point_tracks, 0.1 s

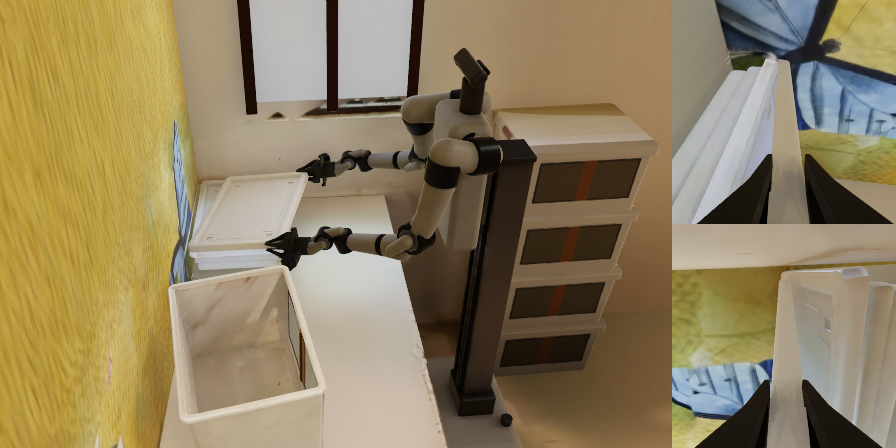R -133 -188 2450, -98 10 14, 16 83 53, 20. L -208 69 2070, -96 1 27, -16 -83 -53, 20. Camera 1381, 0 -83 -56
0: (332.0, 169.5, 2.432)
1: (299.0, 168.4, 2.439)
2: (301.1, 177.8, 2.460)
10: (305.8, 246.2, 2.038)
11: (267.9, 241.0, 2.059)
12: (270.6, 251.4, 2.081)

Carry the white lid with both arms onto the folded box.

0: (330.3, 169.5, 2.437)
1: (297.8, 170.0, 2.447)
2: (298.7, 174.7, 2.457)
10: (305.3, 247.0, 2.045)
11: (268.2, 243.7, 2.071)
12: (269.4, 248.9, 2.082)
